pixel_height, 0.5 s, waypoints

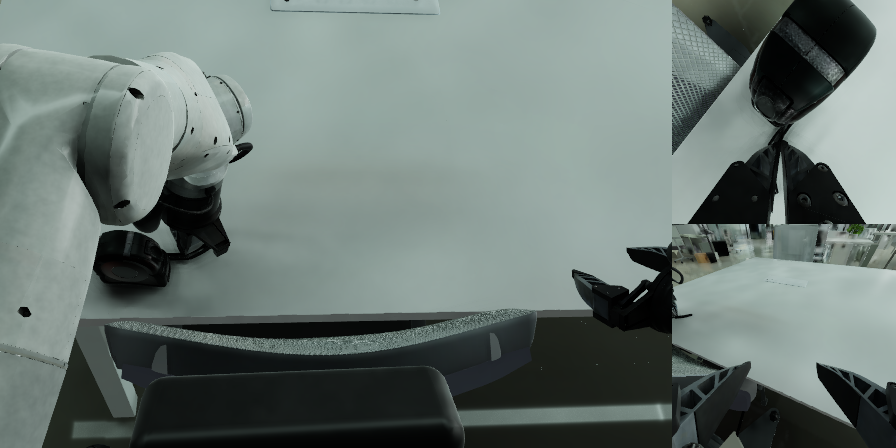R 387 713 382, -37 60 71, 90 2 44, 80. L -132 842 462, -16 98 -8, -63 -4 78, 0. Camera 856, 7 85 51, 100 -8 0

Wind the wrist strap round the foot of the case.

L186260016499543502500
